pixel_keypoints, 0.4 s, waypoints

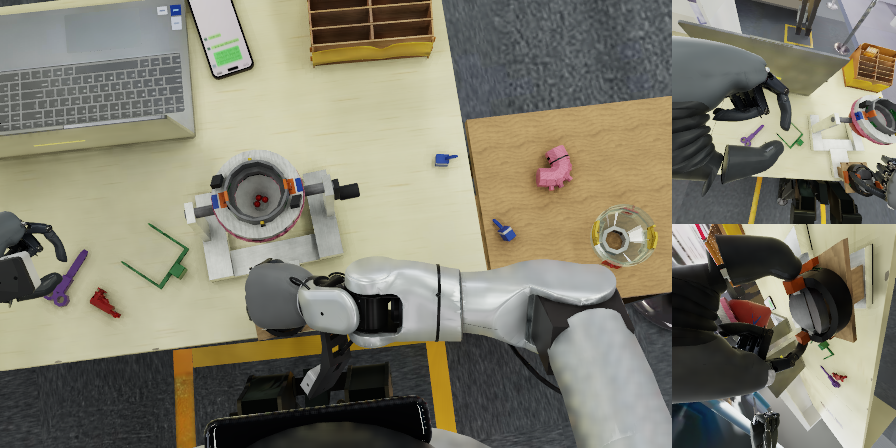R -71 112 1118, -5 -15 99, -99 -11 -7, 71, tips 76 70 134, 78 151 144, 46 91 76, 21 106 83, 1 113 79. L -344 53 976, 71 35 62, -16 93 -34, 16, tips 58 -112 93, 55 -130 121, 32 -104 59, 13 -114 66, -8 -116 61. Camera 1233, 0 -20 -98

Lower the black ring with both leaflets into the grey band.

R450662499469630498434625500t500501500i500501500m500500500 L137515500221587499231541501t500500500i500500500
